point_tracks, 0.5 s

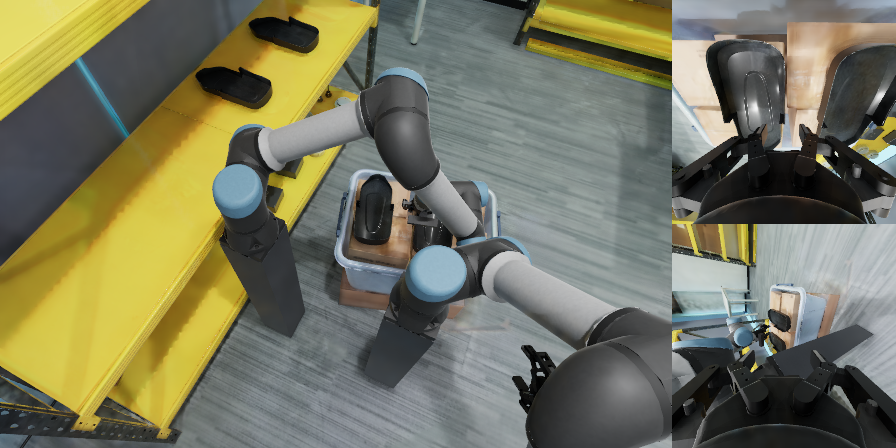R 420 316 899, -10 -42 90, -3 91 42, 85. L 293 -48 1394, 9 16 98, -98 -15 11, 50. Camera 1076, 0 -50 -87
0: (553.4, 408.4, 0.791)
1: (527.2, 345.8, 0.877)
2: (516.7, 381.1, 0.921)
10: (424.3, 202.9, 1.276)
11: (409.8, 208.9, 1.398)
12: (429.9, 211.8, 1.390)

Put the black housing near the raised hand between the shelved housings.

0: (559.4, 407.9, 0.793)
1: (524.8, 346.6, 0.877)
2: (515.4, 382.2, 0.920)
10: (423.1, 205.3, 1.291)
11: (408.6, 210.9, 1.412)
12: (428.5, 213.8, 1.405)
